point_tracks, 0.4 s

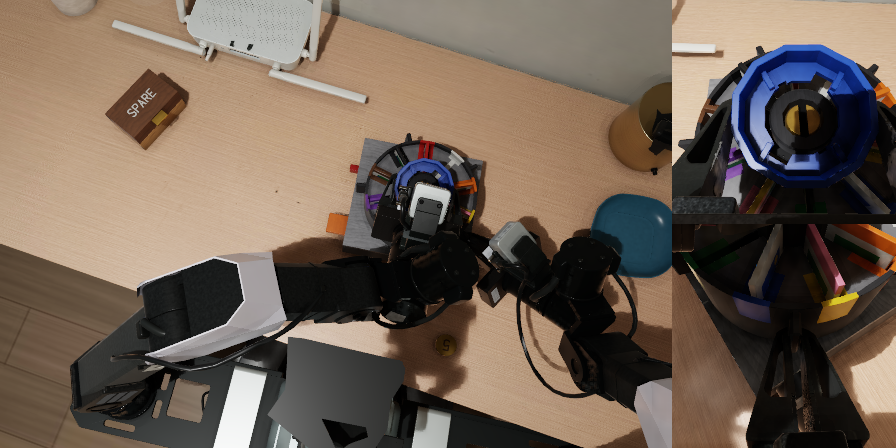R 190 25 848, -62 -48 62, 70 -70 16, 6. L 118 -46 812, 22 -76 61, 97 24 -4, 79. Camera 929, 0 -22 -98
0: (540.5, 288.1, 0.774)
1: (463.8, 248.3, 0.846)
2: (475.9, 235.4, 0.850)
10: (410.5, 260.7, 0.739)
11: (458.9, 198.8, 0.810)
12: (387.7, 181.1, 0.814)

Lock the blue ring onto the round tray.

0: (540.5, 288.0, 0.774)
1: (465.4, 246.7, 0.847)
2: (474.7, 236.7, 0.850)
10: (410.9, 264.0, 0.733)
11: (445.6, 196.9, 0.803)
12: (403.4, 186.6, 0.806)
